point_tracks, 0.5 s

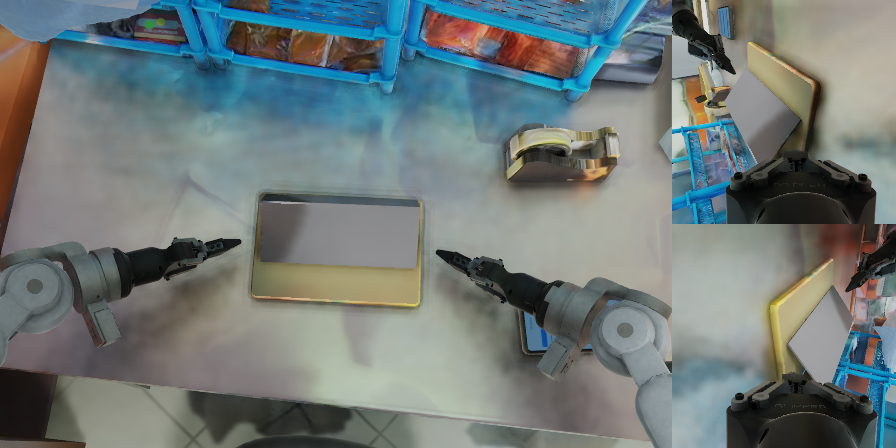R 157 46 1114, -74 -35 58, -45 -39 -81, 0. L -149 29 1115, 81 -21 55, -48 31 82, 0. Camera 1119, 0 -29 -96
0: (511.8, 286.5, 1.045)
1: (443.4, 257.1, 1.122)
2: (439.0, 252.3, 1.106)
10: (160.5, 262.4, 1.049)
11: (233.5, 245.4, 1.123)
12: (238.5, 241.5, 1.107)

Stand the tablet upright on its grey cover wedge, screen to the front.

0: (492.1, 287.6, 1.059)
1: (425.8, 258.5, 1.135)
2: (421.2, 253.8, 1.119)
10: (181.4, 265.0, 1.062)
11: (252.1, 248.6, 1.137)
12: (257.4, 244.8, 1.121)
